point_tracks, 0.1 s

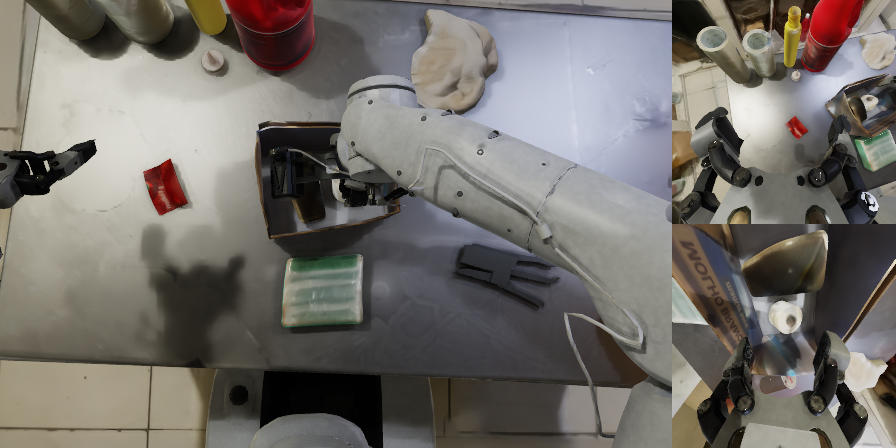R 20 -76 761, -14 10 99, -6 -99 9, 89. L -347 -115 578, 25 -71 65, 95 30 -4, 120. Camera 861, 2 -9 -100
0: (363.8, 157.3, 0.643)
1: (350.9, 209.9, 0.756)
2: (346.7, 140.7, 0.766)
10: (-33.5, 194.6, 0.499)
11: (97.8, 143.8, 0.575)
12: (-12.5, 108.7, 0.580)

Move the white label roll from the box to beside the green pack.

0: (362.3, 161.3, 0.671)
1: (349.8, 210.7, 0.785)
2: (346.0, 144.5, 0.794)
